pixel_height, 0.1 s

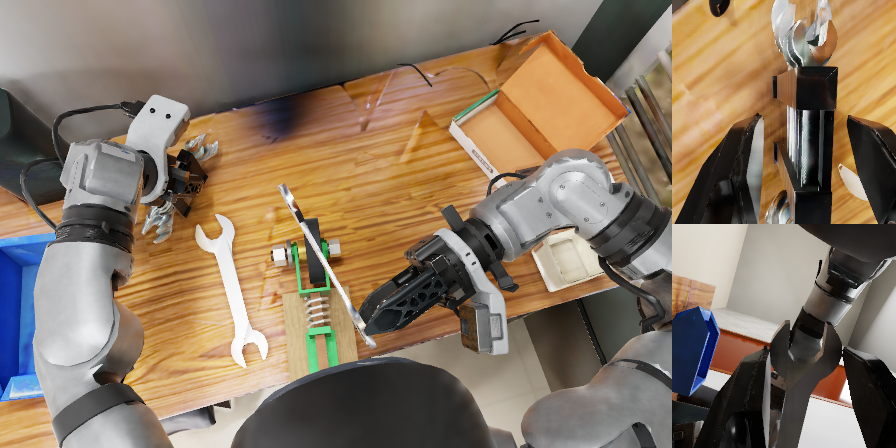R 30 487 71, -82 3 -57, 15 -95 -27, 39. L -200 653 277, 18 92 34, 92 -4 -38, 46. Camera 698, 0 95 31, 100 0 0

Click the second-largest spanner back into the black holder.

R370321211500500500461 L180182039498501501501
